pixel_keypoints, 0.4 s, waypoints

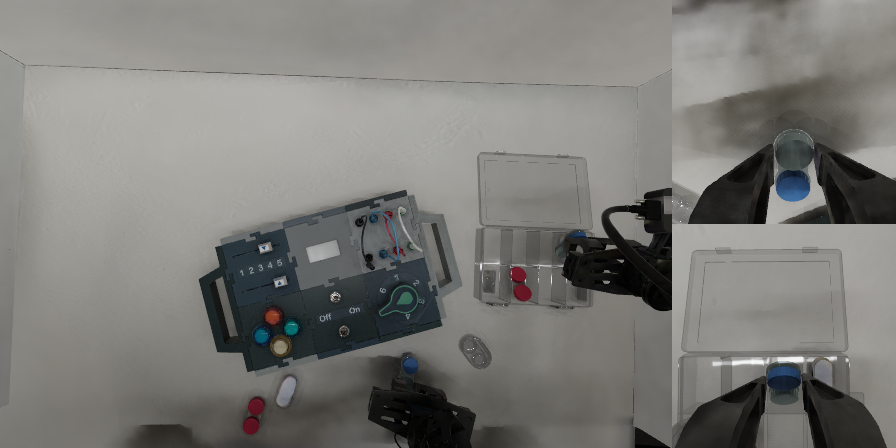R 372 29 533, -1 -32 95, 100 5 2, 26. L 119 270 586, -2 2 100, -96 -26 -2, 26. Camera 631, 2 -3 -100

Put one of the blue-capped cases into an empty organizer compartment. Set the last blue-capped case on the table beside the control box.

R781586589715533572735536571 L586784555559727544576734543
